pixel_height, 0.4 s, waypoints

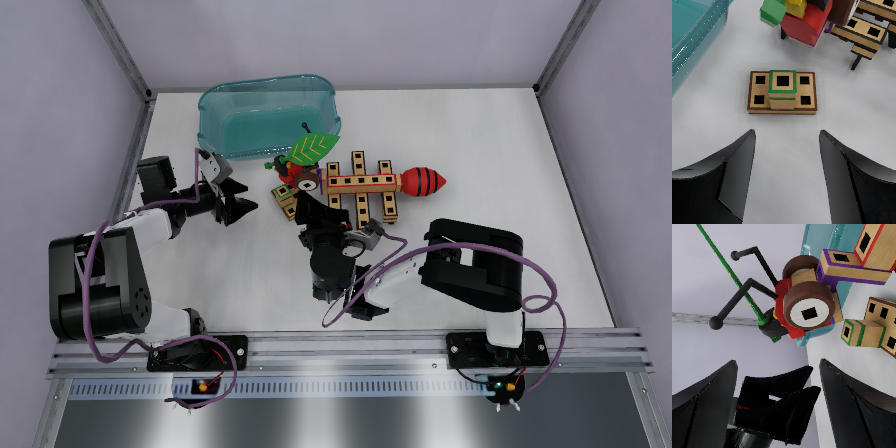R -62 700 424, -4 0 100, 16 99 0, 63. L -203 762 482, 82 28 50, 52 -2 -85, 51. Camera 872, -1 88 48, 100 1 0

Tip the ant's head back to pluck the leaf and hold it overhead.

R308205170500500499501 L248193119504501500501
